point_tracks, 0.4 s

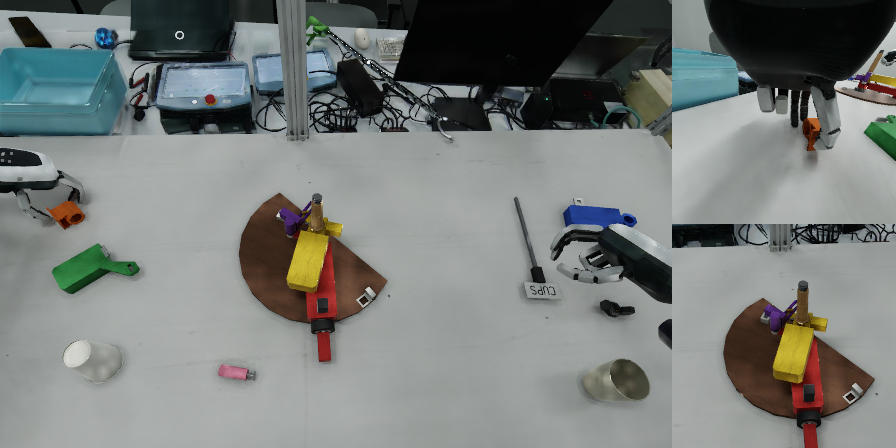R 428 64 705, -98 -2 18, 14 -71 69, 37, tips -29 110 191, -30 161 192, -52 159 185, -19 106 114, -62 116 85. L -685 -45 928, 46 81 37, -67 58 -46, 64, tips -66 -91 182, -64 -173 185, -84 -159 173, -37 -102 119, -79 -117 77. Camera 844, 5 -50 -86
0: (632.9, 260.3, 0.684)
1: (565.9, 269.6, 0.685)
2: (557.6, 246.5, 0.725)
3: (-0.029, 0.110, 0.191)
4: (-0.030, 0.161, 0.192)
5: (-0.052, 0.159, 0.185)
6: (-0.019, 0.106, 0.114)
7: (-0.062, 0.116, 0.085)
10: (24.6, 164.2, 0.884)
11: (44.0, 215.7, 0.908)
12: (77.9, 196.8, 0.947)
13: (-0.066, -0.091, 0.182)
14: (-0.064, -0.173, 0.185)
15: (-0.084, -0.159, 0.173)
16: (-0.037, -0.102, 0.119)
17: (-0.079, -0.117, 0.077)

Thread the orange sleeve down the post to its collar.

0: (632.9, 260.4, 0.684)
1: (566.2, 270.4, 0.684)
2: (557.4, 246.0, 0.726)
4: (-0.030, 0.160, 0.192)
6: (-0.018, 0.106, 0.114)
10: (23.7, 164.8, 0.883)
11: (52.4, 211.2, 0.918)
12: (68.5, 202.2, 0.936)
13: (-0.066, -0.096, 0.181)
14: (-0.064, -0.167, 0.184)
